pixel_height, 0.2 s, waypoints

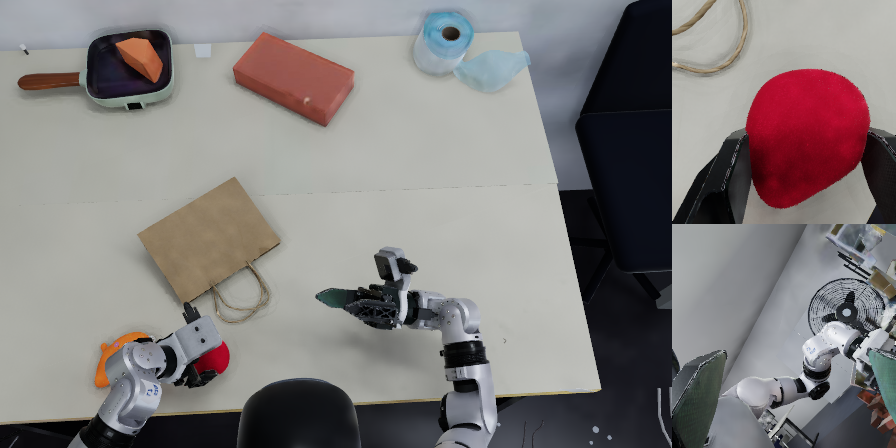R -4 775 255, -85 -51 -8, -49 75 45, 80. L -219 936 213, 39 88 26, 51 3 -86, 56. Camera 983, -1 90 44, 100 1 0

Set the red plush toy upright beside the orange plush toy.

R337303208500500500501 L202358034496495504459
